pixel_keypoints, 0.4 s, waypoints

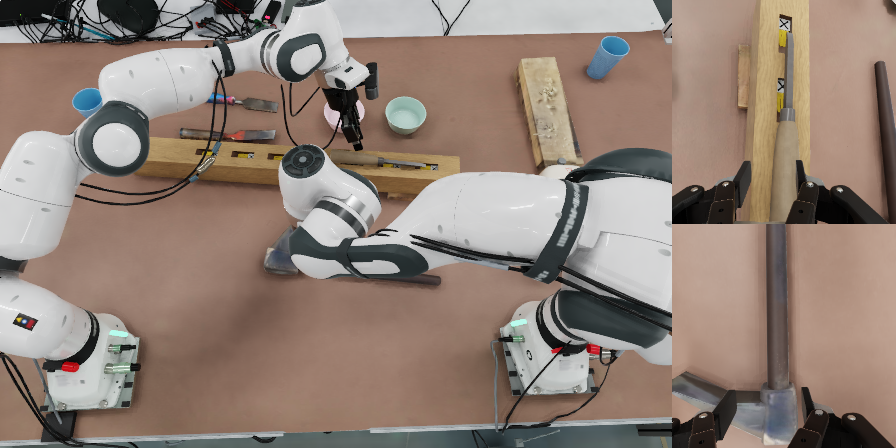R -55 49 1005, -1 44 90, -10 90 -43, 62. L 57 -212 1122, 32 69 65, -7 70 -71, 45. Camera 1073, 1 -43 -90

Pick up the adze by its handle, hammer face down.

R474499504478506505474559503 L482289424501363436502342431
